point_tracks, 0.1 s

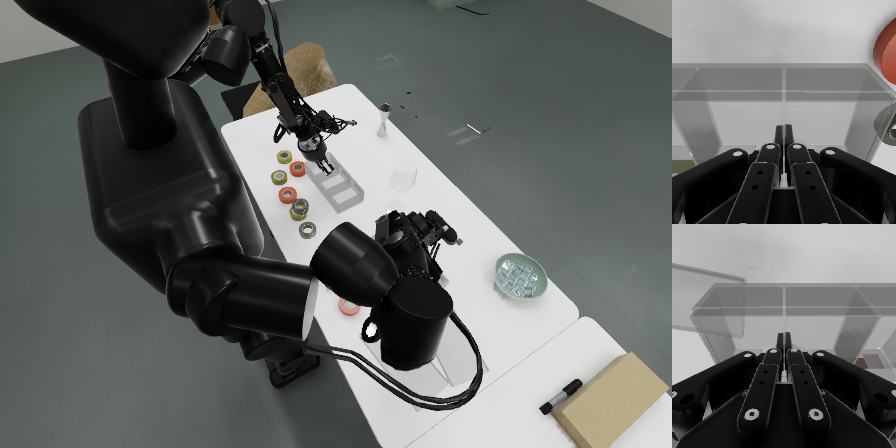R 201 119 842, 28 39 88, -53 -70 48, 3. L -28 -168 1071, 29 38 88, -53 -70 48, 3. Camera 846, 0 -57 -82
0: (411.6, 256.8, 0.737)
1: (418.2, 274.7, 0.837)
2: (412.3, 267.6, 0.848)
10: (314.6, 150.1, 0.965)
11: (325.4, 169.5, 1.076)
12: (329.2, 174.0, 1.065)

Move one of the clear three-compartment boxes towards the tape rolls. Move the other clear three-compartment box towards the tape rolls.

0: (393.2, 246.4, 0.762)
1: (401.8, 264.3, 0.862)
2: (397.1, 258.5, 0.872)
10: (312.6, 156.9, 0.956)
11: (324.8, 176.7, 1.064)
12: (327.7, 180.8, 1.054)
